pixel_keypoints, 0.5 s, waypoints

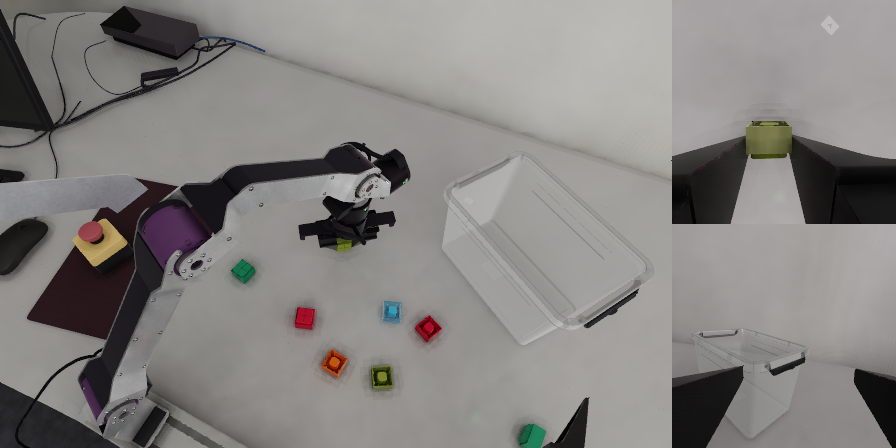R 323 222 461, 43 -74 51, 90 29 -33, 89. L 15 37 791, -6 42 91, 98 -15 13, 31. Camera 729, 0 -56 -83

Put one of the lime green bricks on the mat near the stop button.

L514476469515517472504519478
